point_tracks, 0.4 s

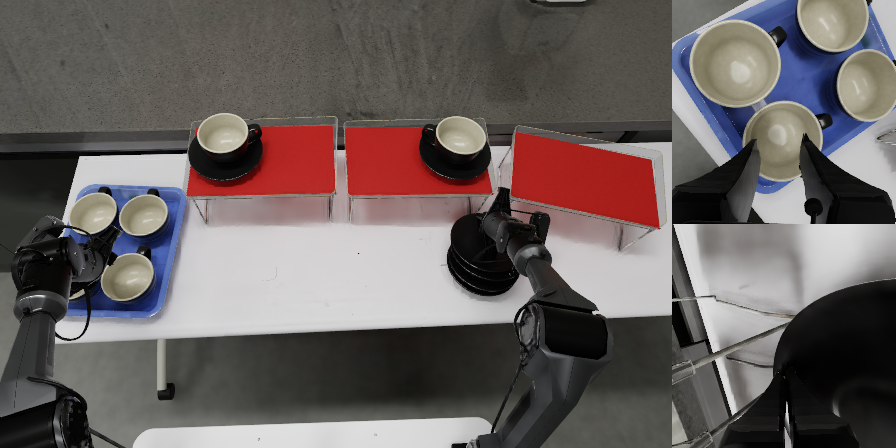R 344 -12 1017, 8 -18 98, -15 97 19, 0. L -438 79 834, -19 14 97, 55 -80 22, 30. Camera 936, 3 -48 -88
0: (503.6, 228.7, 0.899)
1: (489.2, 214.5, 1.015)
2: (487.4, 223.1, 1.019)
10: (75.4, 263.5, 0.718)
11: (108.4, 255.9, 0.840)
12: (90.4, 278.1, 0.829)

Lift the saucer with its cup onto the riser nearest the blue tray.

0: (504.9, 234.0, 0.895)
1: (489.9, 221.5, 1.012)
2: (488.2, 230.2, 1.015)
10: (76.5, 272.1, 0.736)
11: (110.8, 275.2, 0.857)
12: (91.3, 296.6, 0.840)
